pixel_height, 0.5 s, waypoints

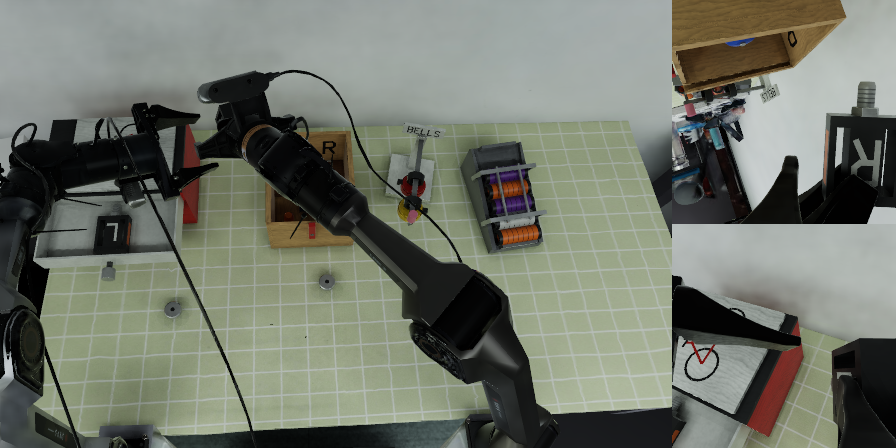R -132 638 453, -44 60 66, 88 14 46, 18. L -182 659 432, 79 39 48, -37 -33 87, 73. Camera 909, 4 91 42, 100 -4 0

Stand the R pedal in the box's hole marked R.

R260125265492514496486 L181168235514511531471
